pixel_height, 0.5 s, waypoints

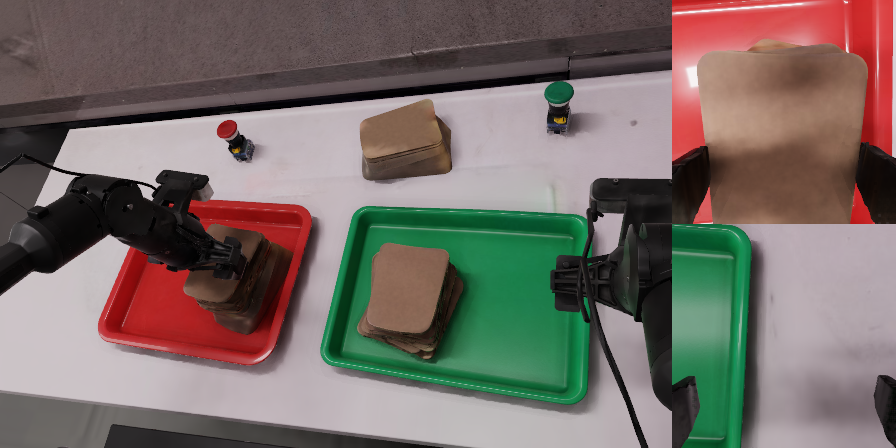R 124 586 232, 7 93 35, 98 0 -19, 99. L -382 617 352, 5 99 15, 94 0 -33, 84. Camera 716, -27 82 51, 95 31 0

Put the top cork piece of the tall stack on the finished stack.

R638286130500500500501 L326265126501495499493
